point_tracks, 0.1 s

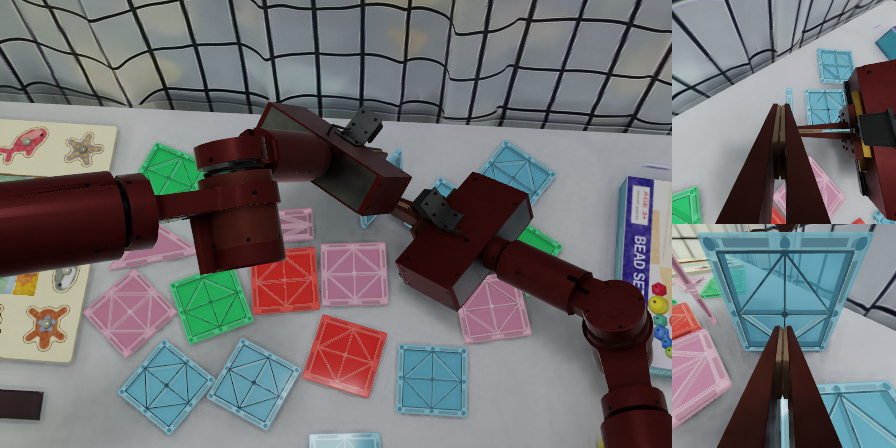R 66 -22 990, -71 -37 61, 64 -70 32, 0. L 42 -70 938, 45 -5 89, 77 54 -35, 0. Camera 917, 0 -41 -91
0: (477.3, 245.0, 0.917)
1: (388.0, 211.2, 0.987)
2: (398.7, 199.2, 0.993)
10: (323.9, 158.1, 0.831)
11: (381.6, 164.9, 0.935)
12: (367.3, 155.5, 0.942)

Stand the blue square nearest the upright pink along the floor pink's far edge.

0: (479.2, 245.5, 0.916)
1: (389.6, 212.0, 0.986)
2: (400.2, 199.9, 0.992)
10: (327.6, 160.2, 0.830)
11: (385.3, 167.6, 0.933)
12: (371.0, 158.2, 0.941)
